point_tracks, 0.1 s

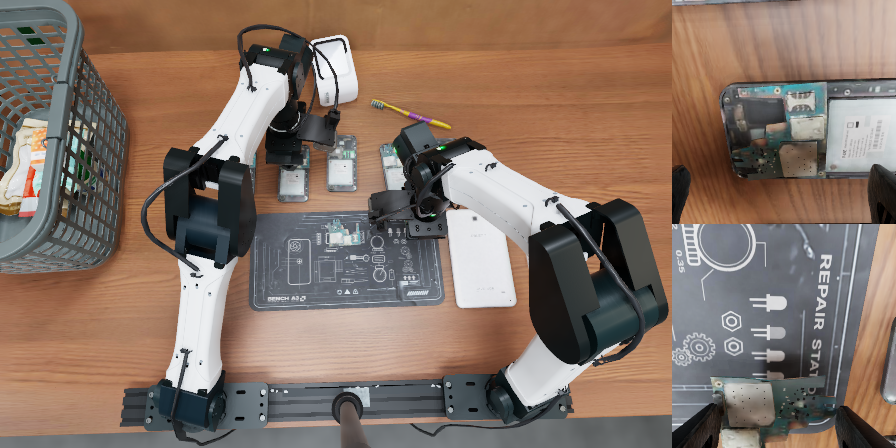R 155 -3 783, 1 31 95, -4 -95 31, 53. L -93 -154 830, 0 30 95, -3 95 -30, 82. Camera 783, 0 -32 -95
0: (430.3, 199.9, 0.668)
1: (419.0, 241.2, 0.771)
2: (415.1, 204.7, 0.794)
10: (282.5, 115.3, 0.715)
11: (288.5, 171.0, 0.815)
12: (291.7, 125.8, 0.845)

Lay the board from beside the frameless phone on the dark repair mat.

0: (429.7, 198.9, 0.670)
1: (417.7, 239.0, 0.774)
2: (414.4, 206.0, 0.794)
10: (282.6, 116.8, 0.719)
11: (288.0, 172.1, 0.818)
12: (291.7, 126.9, 0.849)
